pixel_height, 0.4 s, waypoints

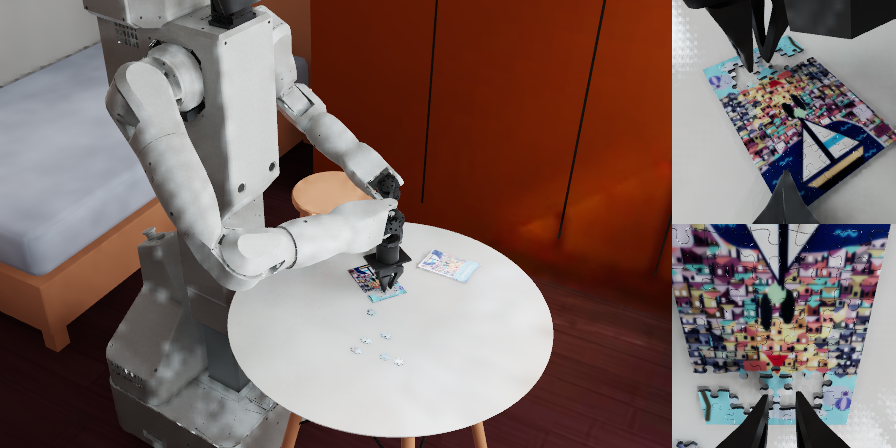R 129 1273 1583, 1 100 0, 91 -1 42, 17. L 119 1277 1701, -13 53 -84, -99 1 16, 0. Camera 1292, 0 56 83, 100 0 0

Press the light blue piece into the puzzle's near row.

R388285022500500499485 L380260009502498501500
